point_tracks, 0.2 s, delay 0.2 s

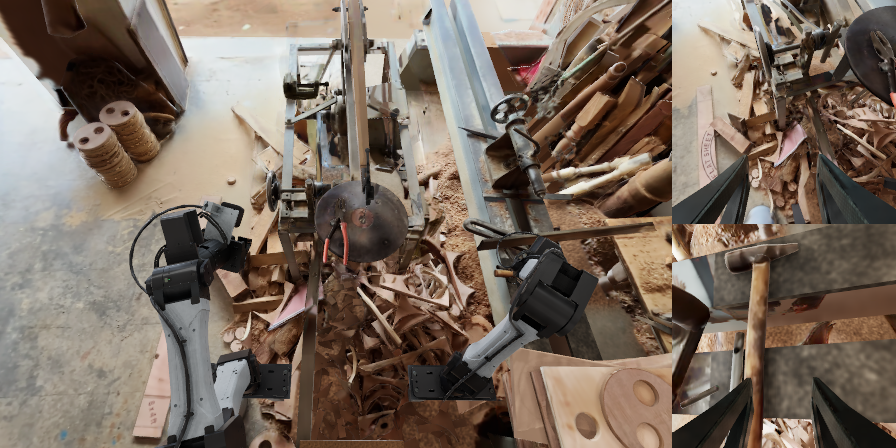R 585 173 1050, 54 26 80, -3 96 -30, 42. L -219 36 776, 19 -23 95, 96 23 -13, 50. Camera 923, 1 -49 -87
0: (527.9, 276.0, 0.954)
1: (530.4, 271.4, 1.059)
2: (533.3, 292.4, 1.041)
10: (207.9, 258.0, 0.662)
11: (251.7, 244.1, 0.772)
12: (222.5, 236.6, 0.781)

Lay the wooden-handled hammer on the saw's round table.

0: (535.3, 271.8, 0.956)
1: (540.3, 265.5, 1.056)
2: (541.3, 286.1, 1.044)
10: (207.9, 258.0, 0.662)
11: (251.8, 244.0, 0.772)
12: (222.5, 236.6, 0.781)
